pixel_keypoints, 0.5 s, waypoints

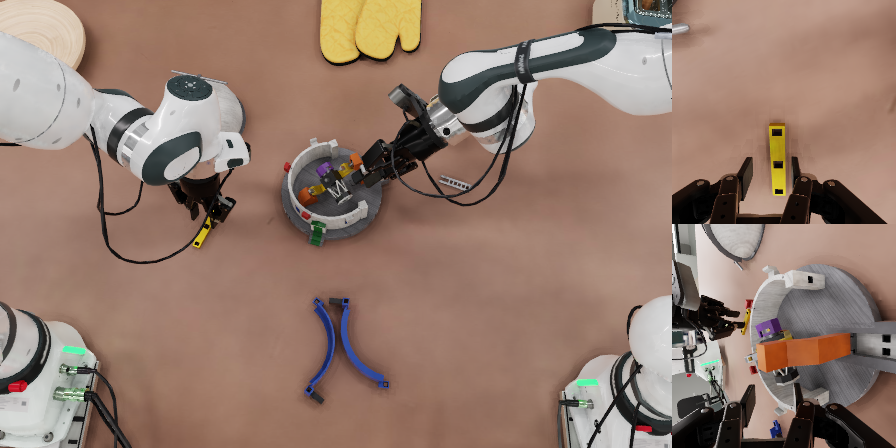R 54 -87 1100, -75 51 42, 56 14 82, 42. L -269 -11 1156, -12 57 81, 91 40 -15, 42. Camera 1090, 0 -38 -92

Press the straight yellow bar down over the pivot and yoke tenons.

R577381500518428498536438502 L369439511386502509363487509
